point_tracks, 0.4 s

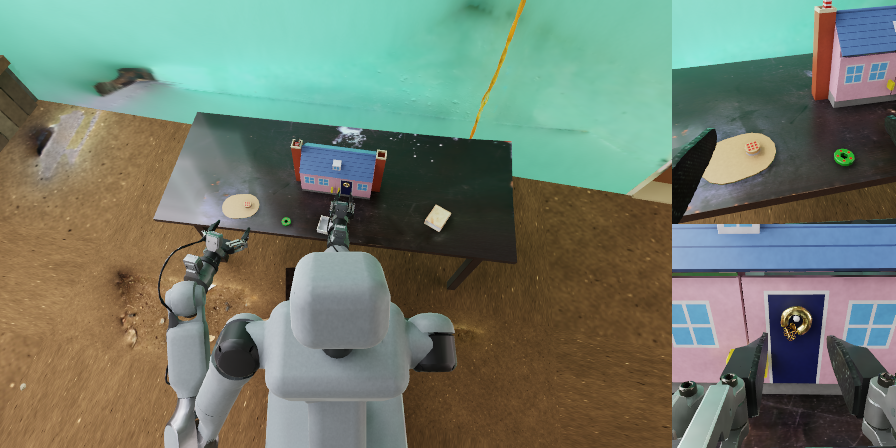R 34 -116 1384, 13 -78 62, 99 12 -6, 42. L -329 -1 1190, 27 -68 69, 96 23 -14, 100. Camera 1274, 1 -47 -88
0: (340.9, 217.7, 1.310)
1: (336.8, 192.6, 1.386)
2: (352.9, 194.5, 1.382)
10: (217.4, 250.2, 1.108)
11: (252.4, 227.8, 1.182)
12: (218.4, 219.3, 1.199)

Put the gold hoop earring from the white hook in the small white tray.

0: (339.8, 216.9, 1.313)
1: (336.6, 191.7, 1.388)
2: (352.2, 193.8, 1.384)
